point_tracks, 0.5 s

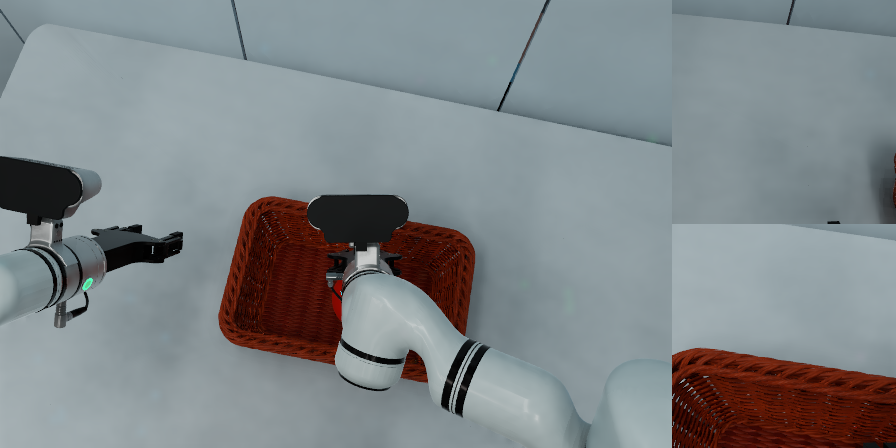R 34 39 895, -1 -17 98, 100 2 1, 5. L -218 16 825, 26 -15 96, 96 16 -23, 47. Camera 951, 0 -33 -94
0: (367.5, 277.2, 0.777)
1: (352.7, 253.8, 0.895)
2: (372.3, 254.1, 0.895)
10: (93.6, 256.5, 0.710)
11: (178.9, 242.0, 0.817)
12: (128.1, 232.8, 0.833)

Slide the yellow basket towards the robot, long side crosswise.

0: (367.2, 276.8, 0.777)
1: (341.1, 252.6, 0.894)
2: (383.4, 253.0, 0.895)
10: (93.4, 256.6, 0.710)
11: (178.9, 242.0, 0.817)
12: (128.0, 232.8, 0.833)
